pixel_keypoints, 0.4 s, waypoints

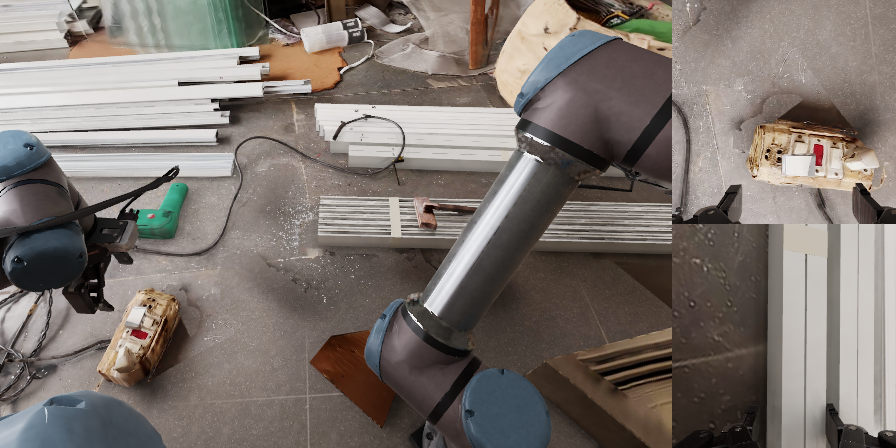R 582 -161 1108, 1 30 96, 5 -95 30, 56. L -378 107 744, 0 61 80, -6 79 -60, 87. Camera 819, 0 -61 -79

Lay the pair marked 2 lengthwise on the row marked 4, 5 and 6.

R751380491727431493725394491 L251534500272633502293555498
